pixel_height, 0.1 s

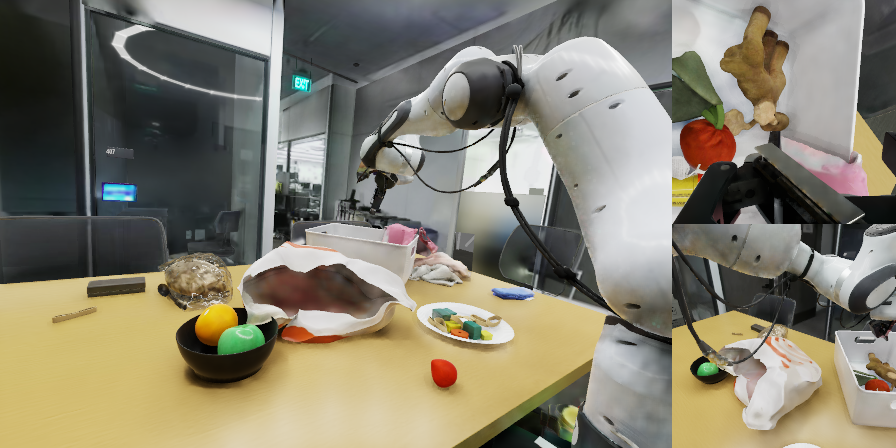R 150 76 1118, -16 80 58, 23 -54 81, 74. Camera 339, 1 13 99, 100 -8 0

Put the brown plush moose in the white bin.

done
